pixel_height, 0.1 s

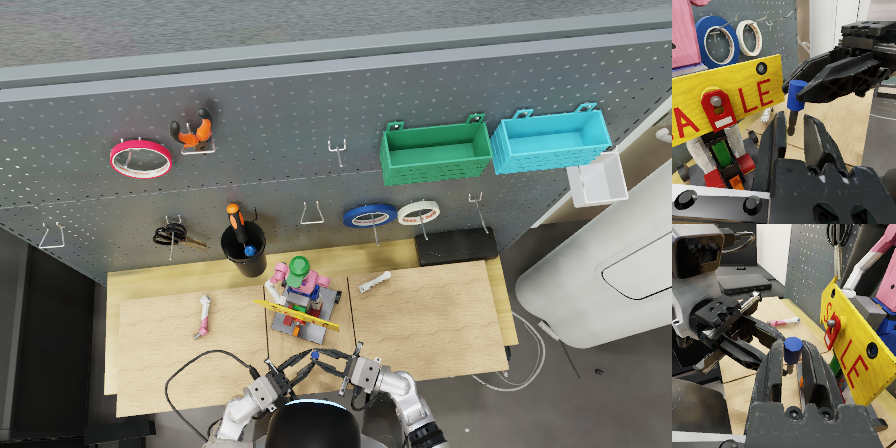R -30 1042 123, -94 7 35, 34 -6 94, 14. L -42 1067 122, 80 -2 60, 59 26 -77, 17. Camera 1257, 1 93 36, 100 -1 0

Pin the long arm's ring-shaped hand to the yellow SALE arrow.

R317355215500500500486 L307362187499501501501
